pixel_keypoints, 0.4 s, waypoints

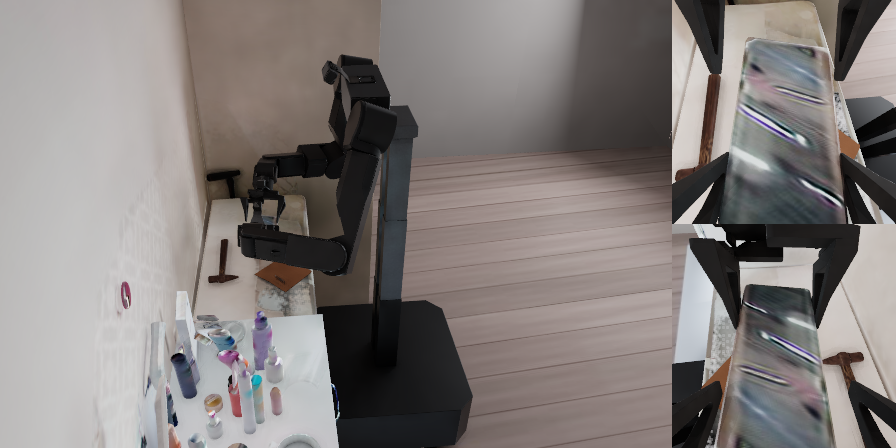R -246 -18 1957, -5 96 -28, -100 -5 1, 99. L -241 44 1900, 1 10 99, 100 0 -1, 81. Base. Camera 1292, 0 -83 -56

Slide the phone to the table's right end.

R429451501446502501409502502 L420515500438520500413520500 B500500500
